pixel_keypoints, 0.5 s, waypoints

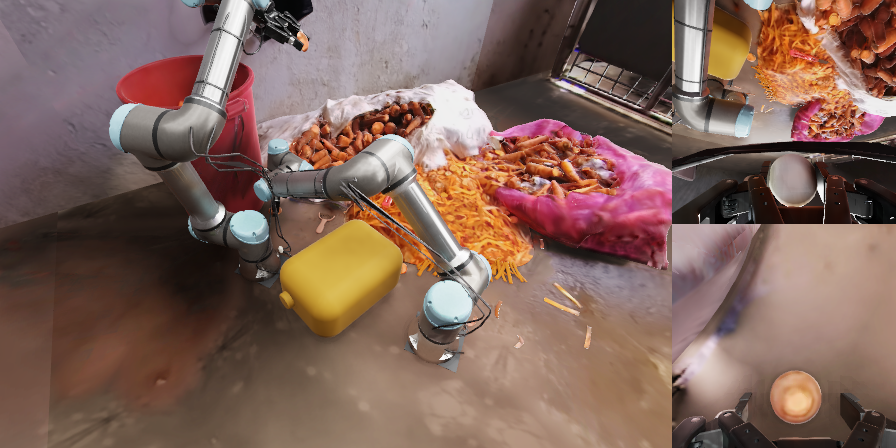R -261 -64 1427, -17 71 68, 15 70 -70, 87. L -95 -518 955, 82 54 20, 28 -68 67, 48. Camera 980, 0 -70 -71

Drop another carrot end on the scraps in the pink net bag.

R441446501439471491440487511 L431188500469227486466233514
